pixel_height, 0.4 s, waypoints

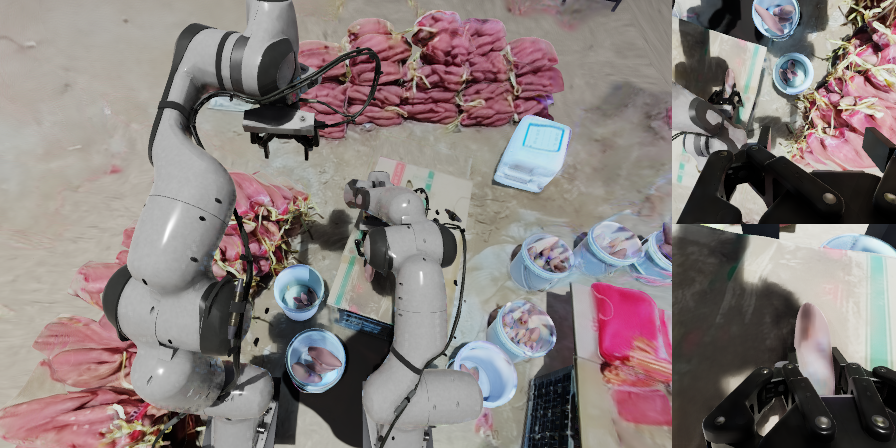R 156 1216 594, -6 67 -74, -100 0 9, 37. L -102 629 584, 0 100 -8, -100 0 4, 89. Camera 1547, 2 84 54, 100 -2 0

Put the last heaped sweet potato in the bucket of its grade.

R370266329501502501463 L287158918500500500500
